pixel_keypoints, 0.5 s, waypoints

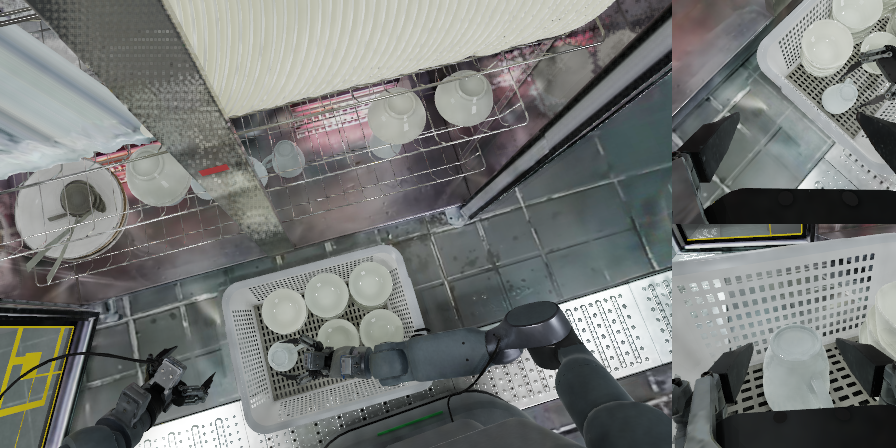R -143 350 1179, -91 7 40, 2 -98 22, 78. L -302 293 976, 28 -25 93, 85 51 -12, 100. Camera 1318, 0 -22 -98

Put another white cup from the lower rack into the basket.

R507694425460721427465655430 L326751500385726500338678500
